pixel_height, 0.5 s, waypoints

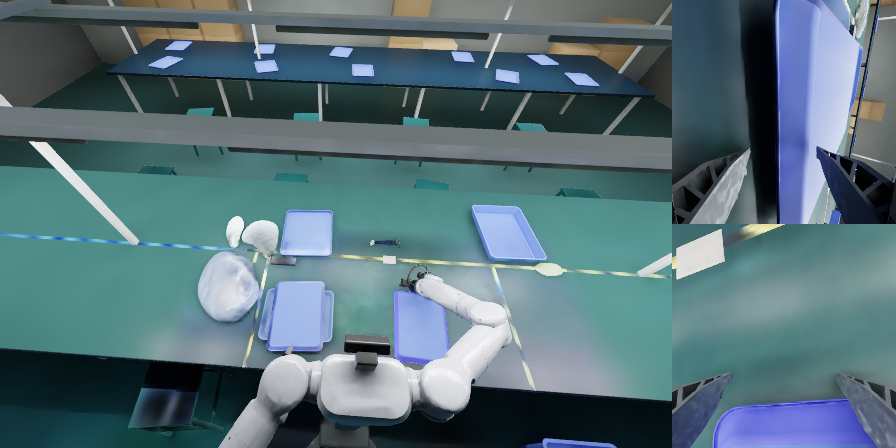R 394 1254 623, -10 89 45, 94 23 -25, 82. L -165 1242 307, 14 51 85, 0 -86 52, 54. Camera 1276, 1 77 64, 100 -1 0

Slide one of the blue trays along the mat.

R409287019500500500500 L294352032500500501499
